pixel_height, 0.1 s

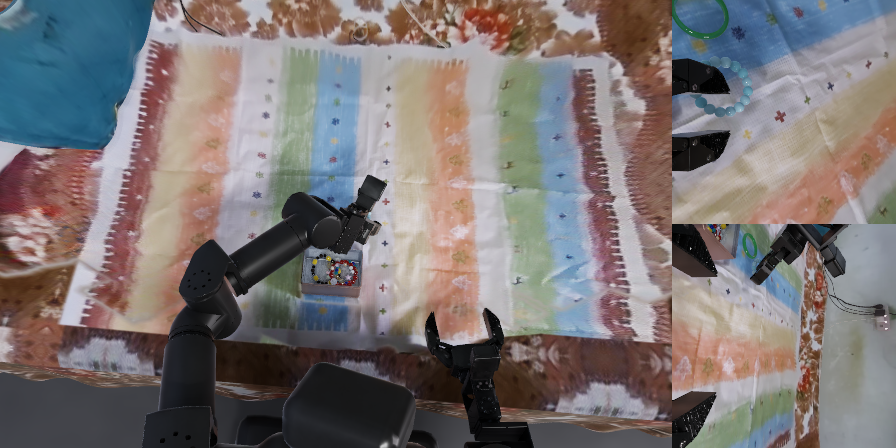R 286 1159 294, -6 30 95, 100 -3 8, 82. L 102 1273 537, 26 85 45, 86 1 -51, 9. Camera 1357, 2 92 38, 100 -2 0

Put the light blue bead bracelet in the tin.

R456304198500500500501 L366220112499495498491
